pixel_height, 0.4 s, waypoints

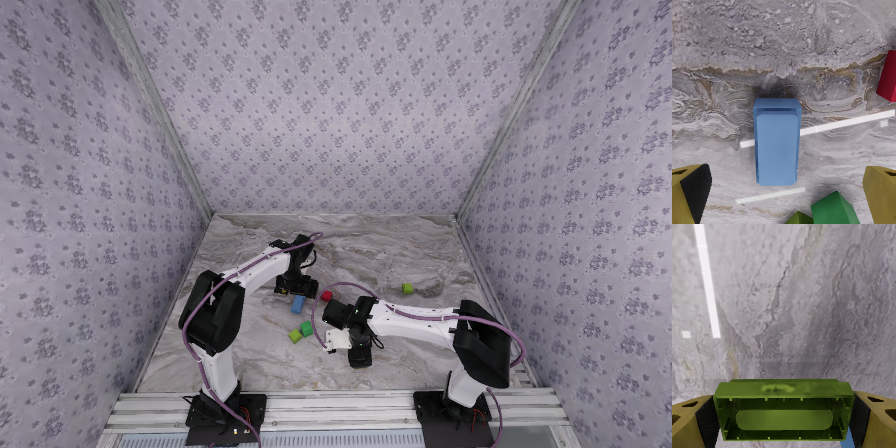R 87 831 264, 4 100 3, -6 -3 100, 63. L -105 812 428, 7 100 3, 98 -6 -19, 79. Camera 875, 2 73 68, 100 -3 0

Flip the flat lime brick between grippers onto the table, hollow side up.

R357354022494503500490 L296303028492500510501
